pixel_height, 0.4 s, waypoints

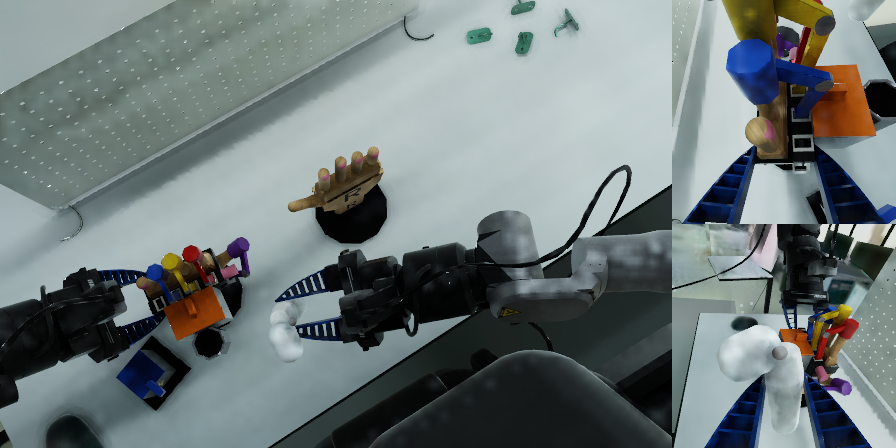R -59 836 50, -94 30 -17, -24 -23 94, 36. L -263 906 76, 65 68 34, 44 3 -90, 54. Camera 1055, 0 98 20, 100 0 0

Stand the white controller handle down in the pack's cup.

R199343249473495516490 L150298149500500500492
